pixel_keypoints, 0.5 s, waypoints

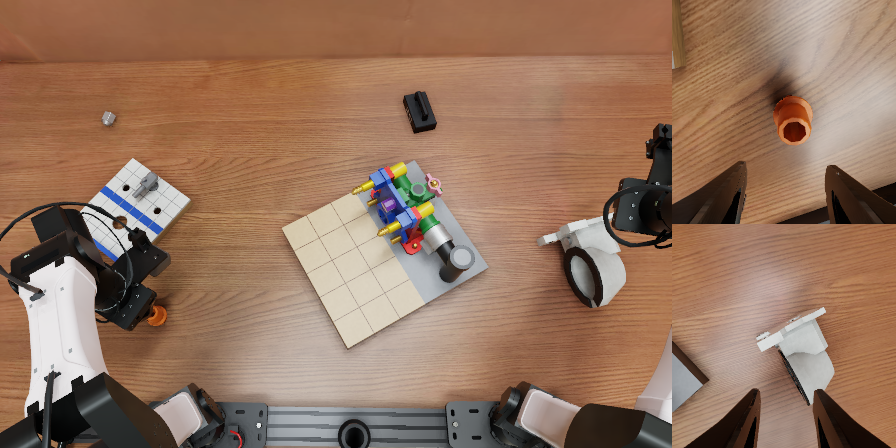R 418 -20 679, 17 -3 98, 97 18 -16, 33. L -329 135 791, 0 37 93, 87 46 -18, 45. Camera 888, 0 -36 -93

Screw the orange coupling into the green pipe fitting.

R838478500772474501816483500 L280607536331637535290618529
